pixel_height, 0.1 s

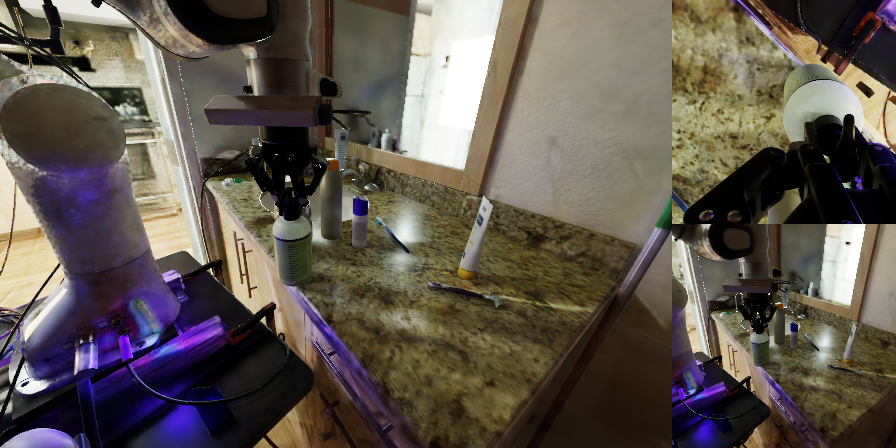R -75 180 422, 1 100 0, -98 1 21, 26. Camera 327, 1 44 90, 100 -2 0

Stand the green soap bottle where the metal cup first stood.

R304185189500500501474
